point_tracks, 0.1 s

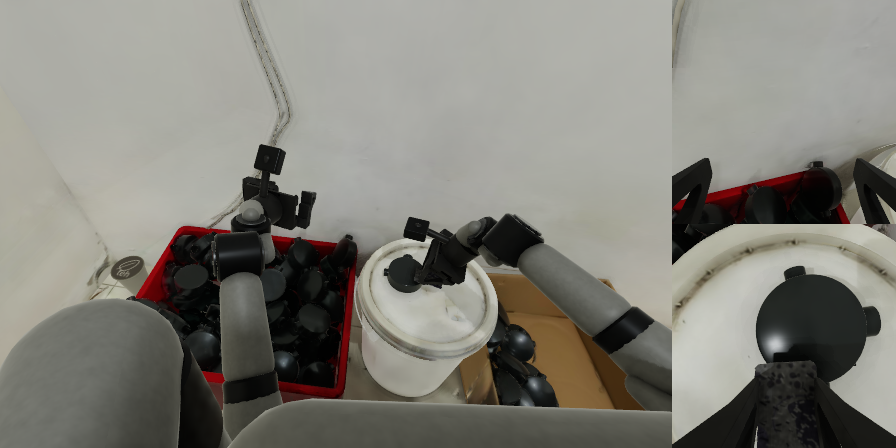R 190 106 707, -41 54 74, 37 -64 68, 34. L -88 -64 665, 36 -39 85, 93 26 -27, 89. Base. Camera 951, 1 -71 -70
0: (464.3, 246.2, 0.619)
1: (422.9, 283.6, 0.688)
2: (427.7, 264.7, 0.725)
10: (259.1, 213.6, 0.563)
11: (317.1, 198.5, 0.650)
12: (268.4, 185.5, 0.680)
base: (0.000, 0.000, 0.000)

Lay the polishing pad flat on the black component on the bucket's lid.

0: (446.1, 237.5, 0.629)
1: (406.8, 272.4, 0.704)
2: (412.9, 256.9, 0.735)
10: (259.1, 213.6, 0.563)
11: (317.3, 198.6, 0.651)
12: (268.4, 185.6, 0.680)
base: (0.000, 0.000, 0.001)
